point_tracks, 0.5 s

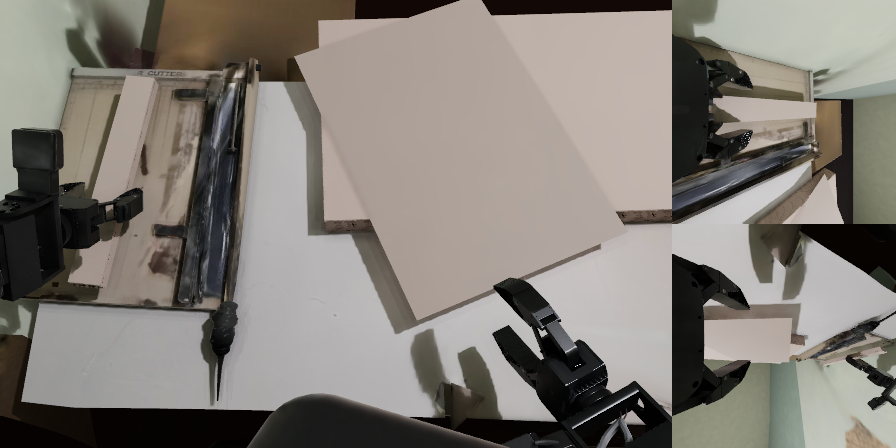R 209 103 738, -42 -55 72, -18 -73 -66, 65. L -336 -47 846, 7 -32 94, 99 10 -4, 45. Camera 838, 0 -35 -94
0: (560.6, 370.8, 0.652)
1: (495.7, 322.7, 0.766)
2: (496.5, 281.0, 0.710)
10: (69.9, 217.3, 0.732)
11: (132.5, 194.7, 0.845)
12: (89.7, 190.2, 0.847)

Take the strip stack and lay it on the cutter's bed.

0: (555.1, 377.2, 0.672)
1: (493.3, 326.4, 0.785)
2: (494.1, 287.8, 0.726)
10: (70.4, 218.8, 0.754)
11: (125.1, 195.0, 0.866)
12: (92.7, 192.6, 0.868)
